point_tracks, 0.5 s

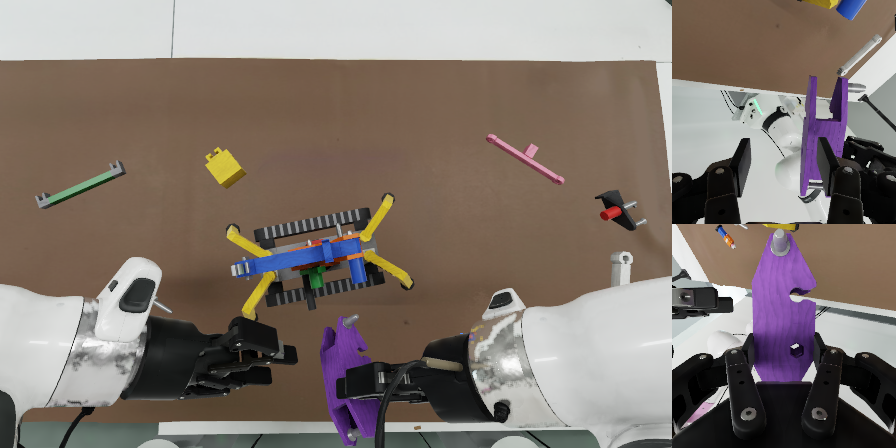R 30 198 412, -66 39 64, 75 33 57, 55. L -73 175 422, 73 32 61, 64 -63 -44, 53. Camera 748, 0 -11 -99
0: (447.4, 379.1, 0.335)
1: (337.3, 387.8, 0.390)
2: (381.7, 391.1, 0.433)
10: (178.3, 358.7, 0.349)
11: (294.1, 352.2, 0.406)
12: (260.5, 379.0, 0.438)

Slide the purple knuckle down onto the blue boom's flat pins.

0: (420.1, 390.6, 0.350)
1: (328.6, 402.9, 0.411)
2: (348.8, 403.1, 0.432)
10: (178.5, 358.3, 0.349)
11: (294.3, 351.8, 0.406)
12: (260.6, 378.7, 0.438)
